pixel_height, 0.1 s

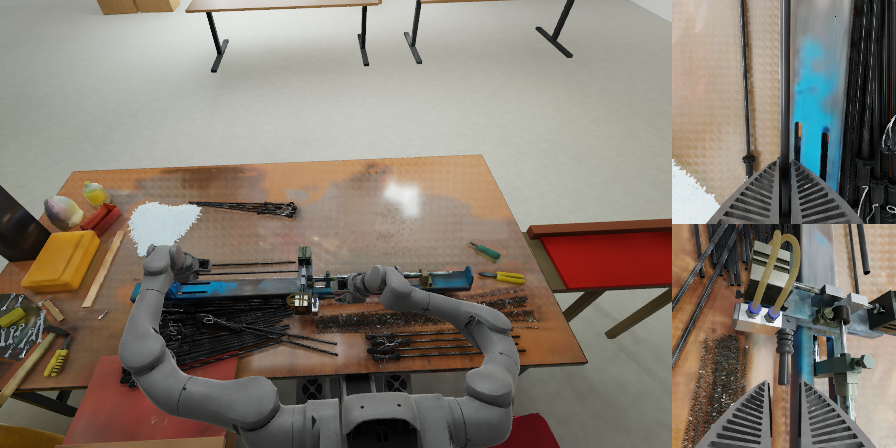R -16 1148 622, -43 85 29, -5 -35 94, 28. L -572 1117 701, -15 92 37, 3 38 -93, 8. Camera 1295, -2 76 65, 100 2 0

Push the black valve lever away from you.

R337295137500501500502 L197276167499500501492
